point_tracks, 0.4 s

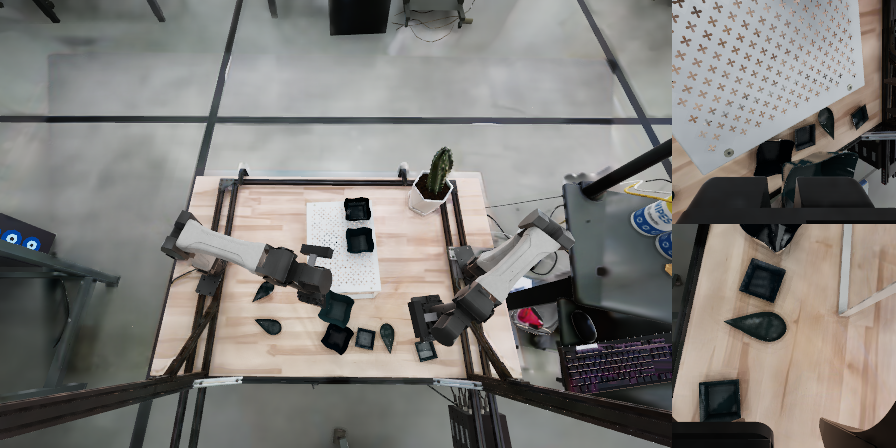R 284 297 896, -43 39 82, -14 -92 36, 72. L -38 236 821, 44 41 80, 86 6 -51, 0. Camera 1051, 0 -39 -92
0: (455.7, 313.4, 0.798)
1: (430.1, 334.0, 0.880)
2: (422.6, 303.4, 0.913)
10: (300.3, 297.5, 0.726)
11: (325.9, 306.6, 0.816)
12: (320.0, 305.2, 0.826)

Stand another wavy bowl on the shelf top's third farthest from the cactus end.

0: (468.4, 332.4, 0.794)
1: (440.5, 353.1, 0.870)
2: (431.6, 321.1, 0.905)
10: (312.7, 283.4, 0.722)
11: (337.0, 290.6, 0.817)
12: (330.9, 290.4, 0.826)
